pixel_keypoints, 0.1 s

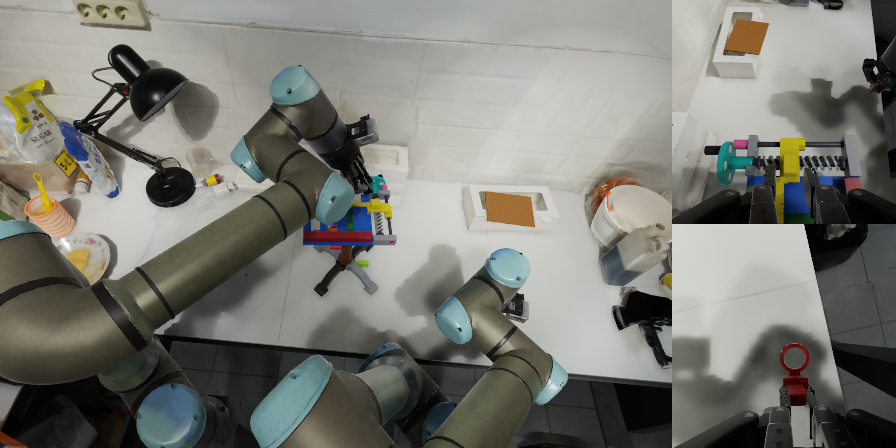R 332 254 982, 5 57 82, -29 80 -53, 14. L 68 -88 886, 47 45 76, 4 85 -53, 25. Camera 1053, 2 -56 -83

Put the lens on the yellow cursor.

R653610449640635451639647458 L506395500531456498529428502
